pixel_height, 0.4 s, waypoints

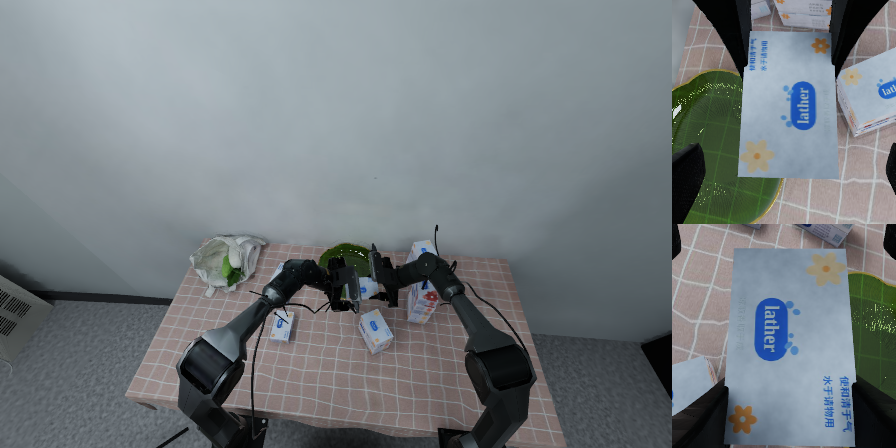R 116 776 407, -58 80 15, -8 -24 97, 55. L 40 747 391, 55 80 24, 7 24 -97, 99. Camera 962, 0 76 65, 100 -1 0

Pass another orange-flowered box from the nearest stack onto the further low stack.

R372288185500500500460 L353290179499501499477
